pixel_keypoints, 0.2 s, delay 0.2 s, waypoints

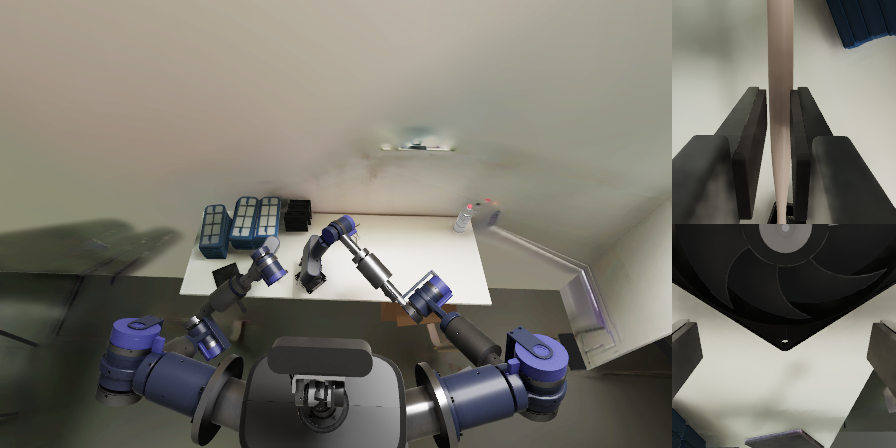R -136 191 1405, -38 50 78, -5 83 -56, 73. L -259 142 1373, -12 18 98, 45 -87 22, 10. Camera 1322, -1 -56 -83

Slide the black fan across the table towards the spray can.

R474558512465560514463597510 L429551501432553500430560501
